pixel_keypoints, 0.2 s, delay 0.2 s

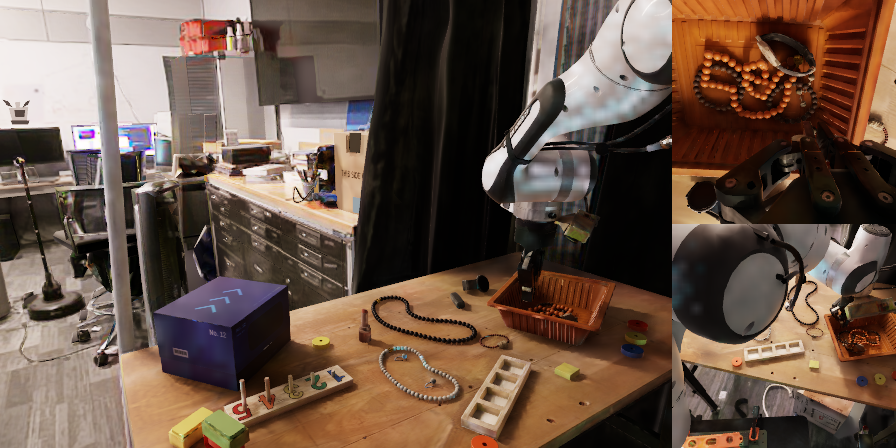R 404 147 929, 4 96 27, -58 24 -78, 6. Camera 466, -3 -97 -25

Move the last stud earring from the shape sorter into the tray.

R695540523691617517689622523
